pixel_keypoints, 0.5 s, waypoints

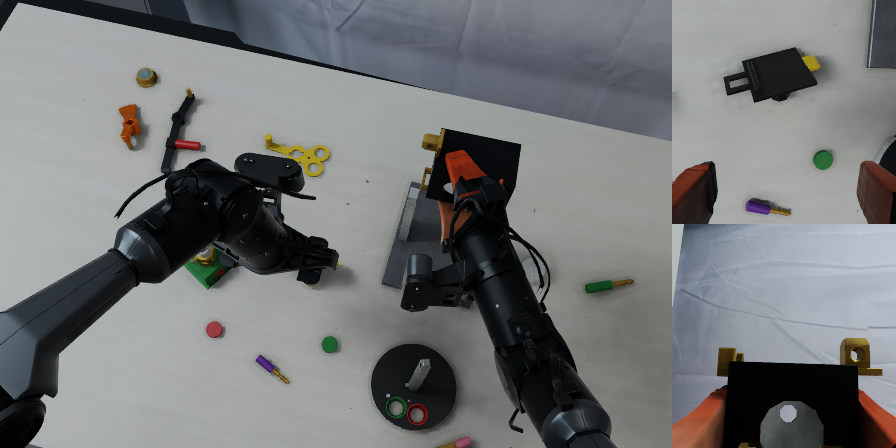R 130 -48 719, -26 -84 48, 1 -50 -87, 58. L -63 50 806, 21 33 92, 95 17 -27, 75. Camera 895, 0 -42 -91

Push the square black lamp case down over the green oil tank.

R639663478591513431586502475 L420501474502536470428564472
